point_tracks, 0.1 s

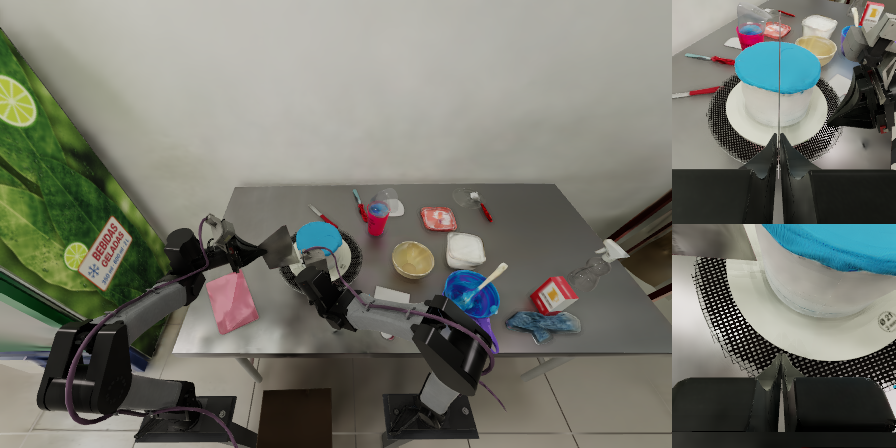R -63 188 845, -28 -24 93, 94 -27 21, 0. L -211 75 786, 90 -29 32, 43 65 -62, 2. Camera 869, 0 -67 -74
0: (324.9, 305.0, 0.733)
1: (312.3, 286.1, 0.843)
2: (318.5, 284.0, 0.847)
10: (218.6, 264.7, 0.748)
11: (263.2, 253.2, 0.779)
12: (261.1, 247.7, 0.793)

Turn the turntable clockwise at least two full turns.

0: (306.9, 306.2, 0.733)
1: (301.8, 285.9, 0.847)
2: (308.2, 284.7, 0.849)
10: (218.6, 264.8, 0.748)
11: (263.1, 252.9, 0.780)
12: (261.2, 247.9, 0.792)
